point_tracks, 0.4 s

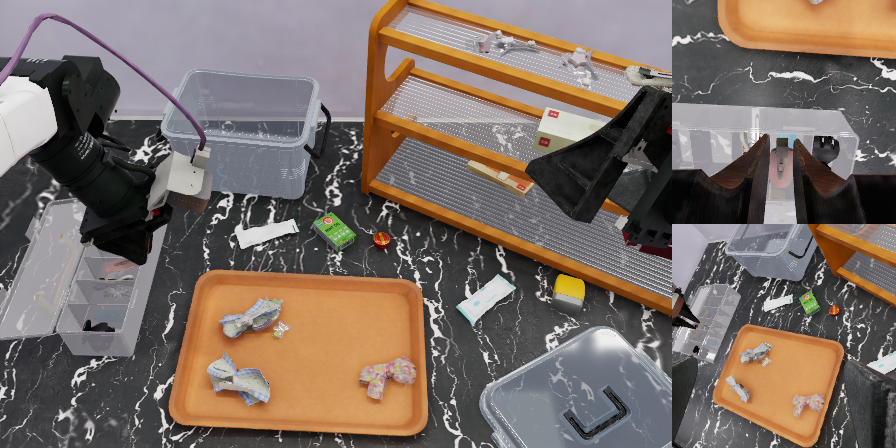R 202 -41 528, -42 -53 74, 82 12 56, 92. L -234 35 766, 43 59 68, 3 75 -66, 13. Camera 734, 0 -65 -76
0: (701.1, 256.9, 0.440)
1: (535.4, 163.9, 0.497)
2: (617.9, 185.3, 0.559)
10: (71.4, 190.4, 0.684)
11: (139.7, 263.6, 0.755)
12: (144.5, 242.2, 0.777)

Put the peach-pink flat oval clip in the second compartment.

0: (701.2, 257.1, 0.440)
1: (535.4, 164.1, 0.497)
2: (617.8, 185.2, 0.559)
10: (35.7, 199.5, 0.683)
11: (116.0, 268.0, 0.749)
12: (121.4, 250.4, 0.767)
